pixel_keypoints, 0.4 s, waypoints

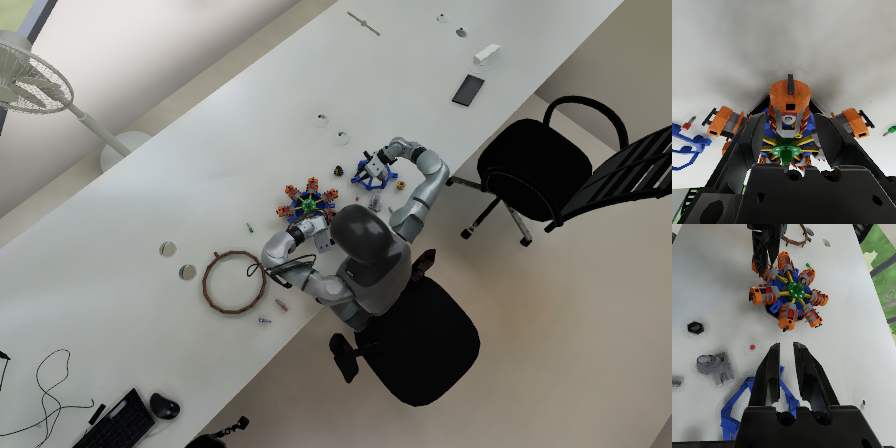R 80 -167 1194, -70 50 51, -65 -75 -15, 13. L -72 15 1226, -9 8 99, -94 32 -11, 53. Camera 1235, -1 -30 -95

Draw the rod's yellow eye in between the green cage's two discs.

R549399500526437501519422499 L481502486470511487492500488
